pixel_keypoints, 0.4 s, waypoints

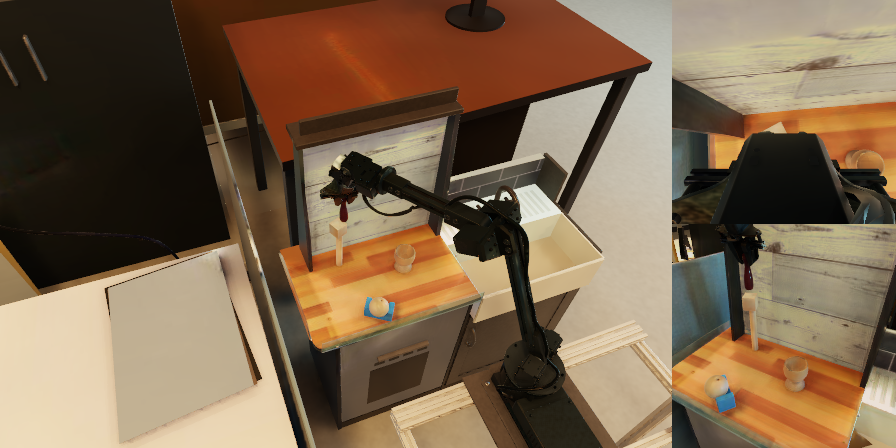R 14 -54 1004, -9 30 95, 97 -20 16, 16. Camera 931, -1 -68 -73

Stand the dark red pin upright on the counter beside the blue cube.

R543460491525492493539488492
